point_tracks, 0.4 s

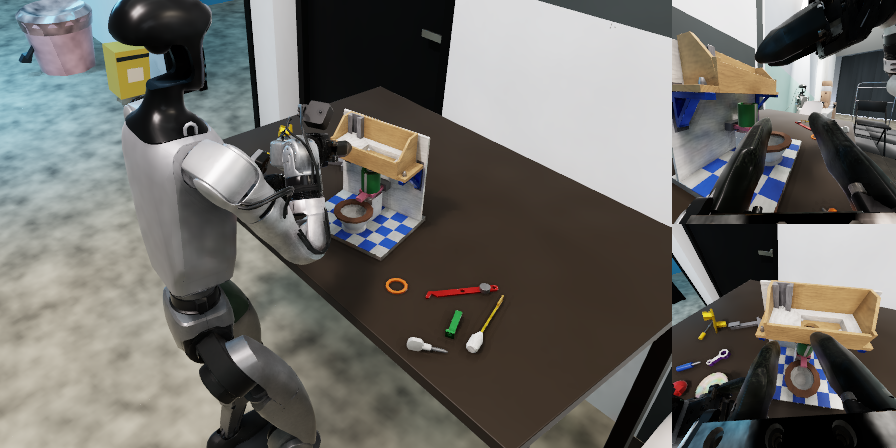R 1 -149 1171, 49 -16 86, 87 12 -47, 34. L -59 -76 1212, 91 -9 -41, -31 50 -81, 40. Camera 783, 0 -80 -60
0: (303.7, 151.5, 1.068)
1: (324.5, 147.3, 1.184)
2: (348.6, 148.9, 1.158)
10: (256.2, 192.8, 1.261)
11: (301.4, 193.2, 1.188)
12: (311.9, 180.0, 1.237)

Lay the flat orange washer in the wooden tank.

0: (328.7, 187.7, 1.036)
1: (336.0, 196.6, 1.158)
2: (362.6, 194.5, 1.141)
10: (256.2, 192.8, 1.262)
11: (301.4, 193.2, 1.188)
12: (311.9, 179.9, 1.237)
